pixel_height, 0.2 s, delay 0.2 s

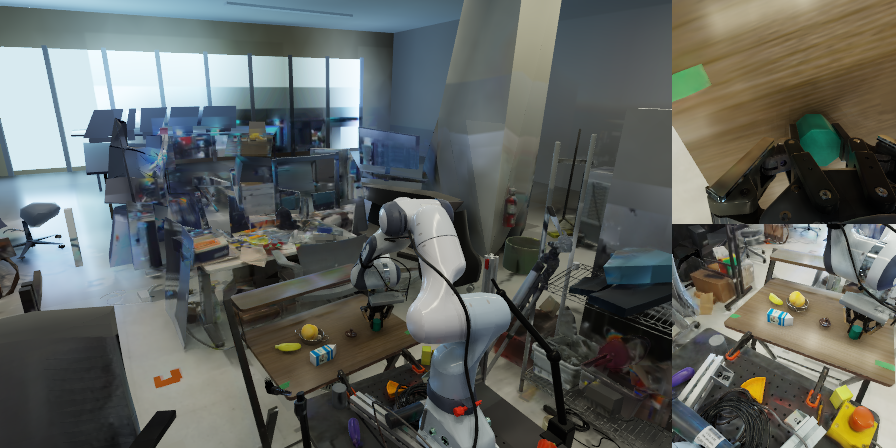R 167 923 1470, -1 100 0, -97 -1 -26, 38. Camera 920, 0 31 95, 100 0 0

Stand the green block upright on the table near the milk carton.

R377325000500500499462
